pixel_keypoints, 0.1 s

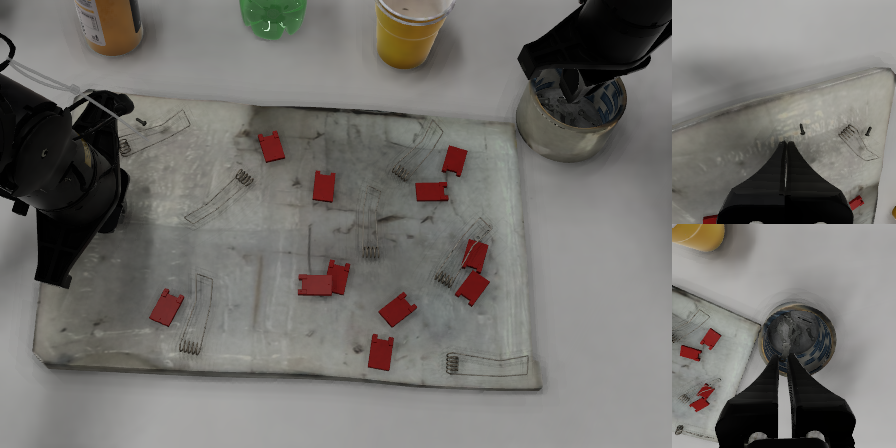R 199 -118 771, -10 36 93, 93 -31 22, 7. L -184 -12 756, 5 20 98, 24 -95 18, 0. Camera 710, 7 -44 -89

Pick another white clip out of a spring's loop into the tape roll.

R793191563731309557752304553 L218445515270489512263523511
